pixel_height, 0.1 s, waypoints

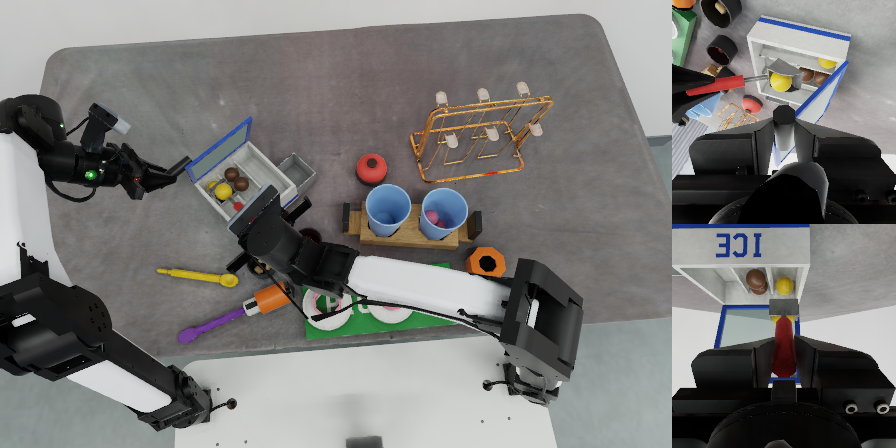R -158 651 255, -60 50 63, -72 0 -69, 17. L -290 600 307, 61 75 24, -67 33 67, 17. Camera 796, -1 94 35, 100 1 0

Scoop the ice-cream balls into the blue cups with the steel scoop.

R249215148500500500483 L167176196500500500493
